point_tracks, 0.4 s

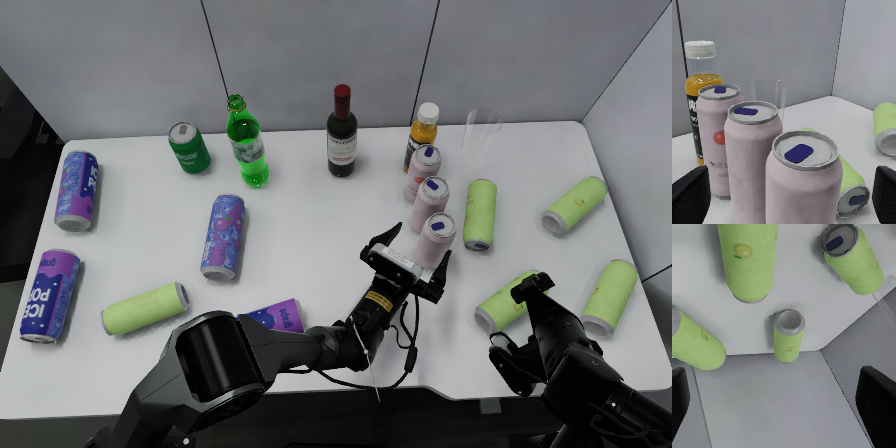R 313 124 688, 28 -22 94, -58 -82 -2, 88. L 143 33 789, 56 -68 47, 83 49 -28, 87. Camera 870, 0 -46 -89
0: (563.9, 346.4, 0.576)
1: (570.3, 338.2, 0.689)
2: (528.4, 278.4, 0.687)
10: (384.2, 297.2, 0.733)
11: (449.4, 259.8, 0.774)
12: (393.6, 227.9, 0.804)

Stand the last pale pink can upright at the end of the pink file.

0: (534.7, 339.8, 0.587)
1: (545.2, 338.3, 0.700)
2: (500.6, 279.9, 0.704)
10: (338.5, 289.3, 0.710)
11: (408.1, 262.9, 0.766)
12: (354.3, 230.7, 0.805)
